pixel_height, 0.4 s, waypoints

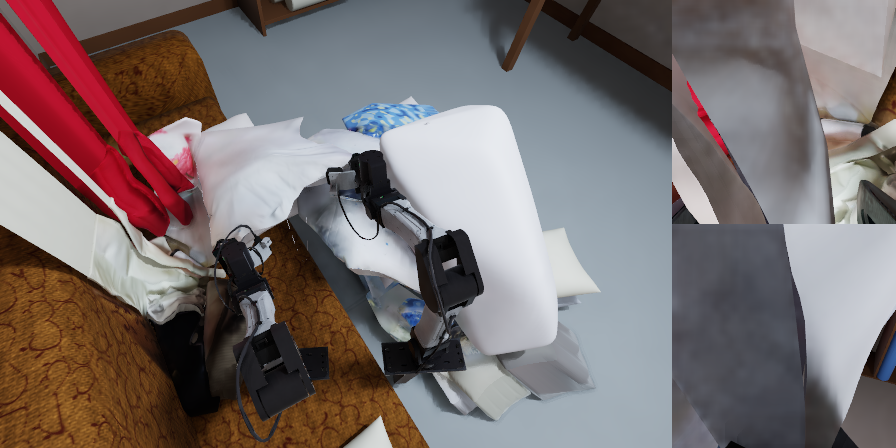R 48 771 652, -22 37 90, -18 -92 34, 23. L -311 875 417, -55 48 68, 30 88 -38, 71. Camera 975, -1 87 50, 100 1 0

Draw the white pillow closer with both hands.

R356160204501500500491 L229252097499503500470
